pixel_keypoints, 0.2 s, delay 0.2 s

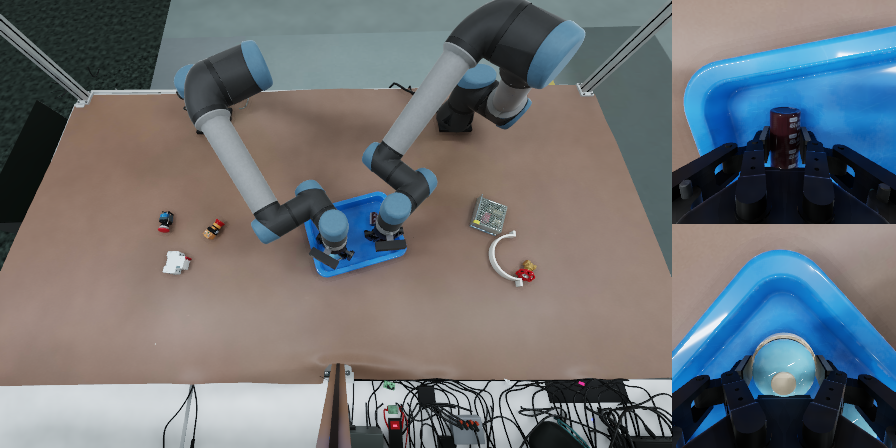R -2 100 938, 1 34 94, -87 -46 18, 62. L 163 54 947, 2 34 94, -100 9 -1, 28. Camera 938, -2 -34 -94

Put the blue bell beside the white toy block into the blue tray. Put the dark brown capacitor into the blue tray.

R499525485512550484487529489 L551504484535522485555519486
